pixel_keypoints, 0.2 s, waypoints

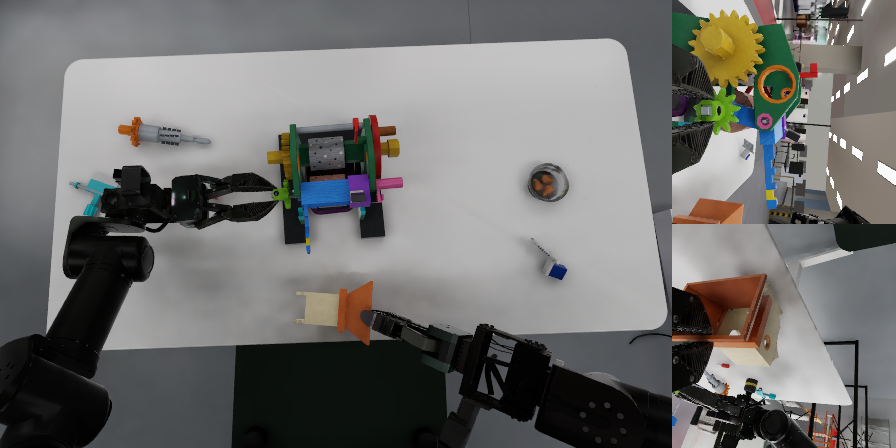R 53 149 737, -78 -22 58, -56 -18 -81, 5. L -111 -48 770, 100 -8 1, 8 97 -24, 20. Camera 867, -1 -17 -99

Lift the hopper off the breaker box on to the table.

R597675500534634497529634503 L368466500437470502437448498
